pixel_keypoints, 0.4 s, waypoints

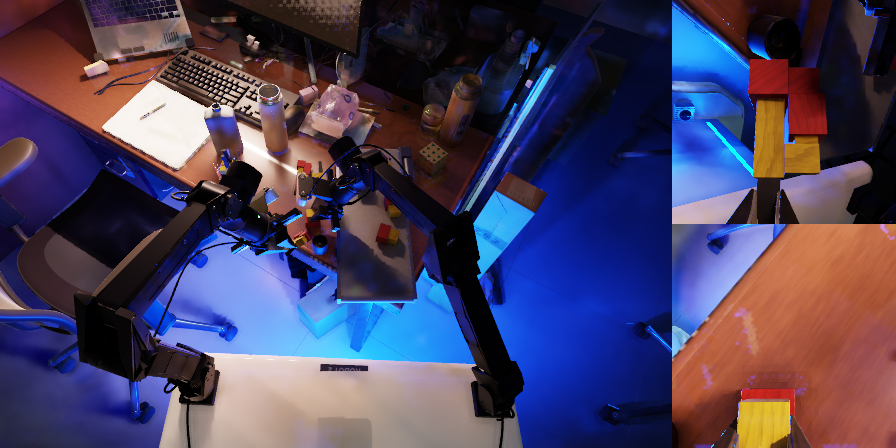R -54 -26 1009, -62 45 65, -9 -86 51, 22. L -98 46 853, 53 37 76, 82 -45 -35, 11. Camera 897, 1 -51 -86

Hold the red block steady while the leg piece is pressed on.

R509448500479498496478471503 L414501500457530502450535498
